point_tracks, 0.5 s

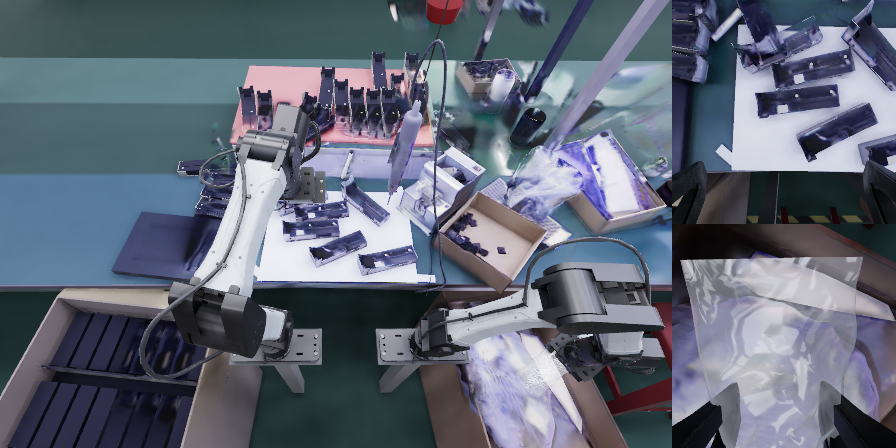R 566 335 866, 14 43 89, 56 71 -43, 50. L -94 -63 742, -2 17 99, 100 -1 2, 98. Camera 843, 1 -54 -84
0: (584.7, 352.3, 0.758)
1: (549.0, 344.6, 0.881)
2: (572.3, 369.1, 0.851)
10: (285.2, 178.4, 0.624)
11: (319.7, 194.9, 0.743)
12: (264.9, 195.2, 0.741)

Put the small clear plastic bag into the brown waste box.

0: (590.7, 358.7, 0.816)
1: (567.4, 353.4, 0.934)
2: (580.3, 379.8, 0.898)
10: (285.2, 178.4, 0.624)
11: (319.7, 194.8, 0.743)
12: (265.0, 195.1, 0.741)
